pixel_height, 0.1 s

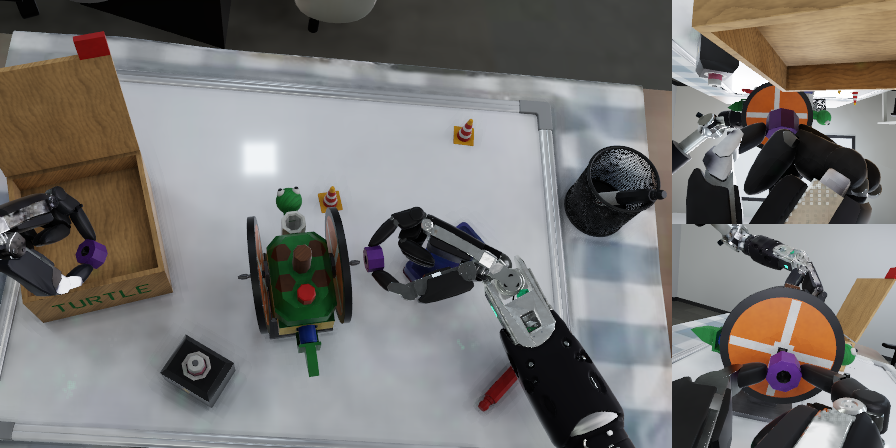R 106 769 284, -99 0 -17, -16 -25 95, 27, tips 16 21 147, -1 69 141, -6 41 89, -15 37 86, -37 37 81. L -198 746 275, 89 46 -1, 0 3 100, 27, tips 42 20 135, 56 70 124, 45 47 85, 53 47 79, 68 35 63. Camera 881, 7 92 39, 100 -8 0

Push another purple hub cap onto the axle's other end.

R376258113500500500473t500500500i500500500 L100266143492490480473t500500500
